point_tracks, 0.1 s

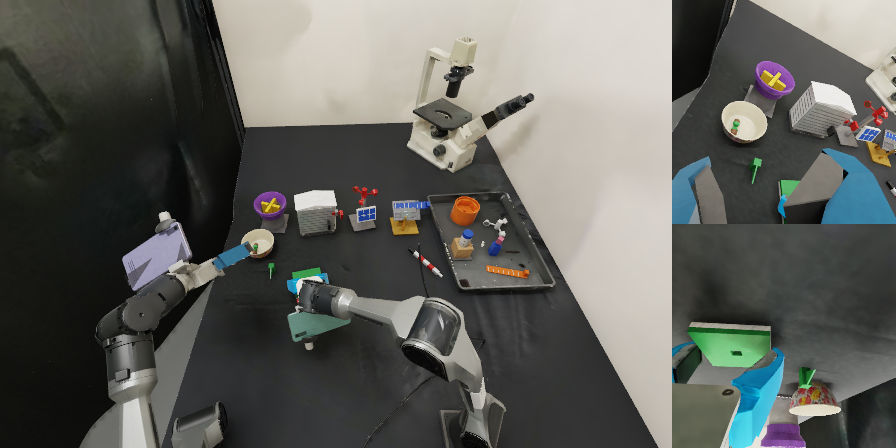R -86 174 960, -10 10 99, -98 17 -12, 87. L -256 53 738, 17 -35 92, 88 -37 -30, 126. Camera 858, -1 -66 -75
0: (308.4, 284.7, 0.841)
1: (325.0, 277.7, 0.966)
2: (290.3, 284.4, 0.953)
10: (197.3, 271.5, 0.627)
11: (251.5, 235.4, 0.716)
12: (203.4, 257.1, 0.760)

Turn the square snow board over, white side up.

0: (307.5, 279.8, 0.826)
1: (321.7, 272.3, 0.951)
2: (290.0, 278.3, 0.938)
10: (197.2, 271.4, 0.627)
11: (251.5, 235.3, 0.716)
12: (203.2, 257.1, 0.760)
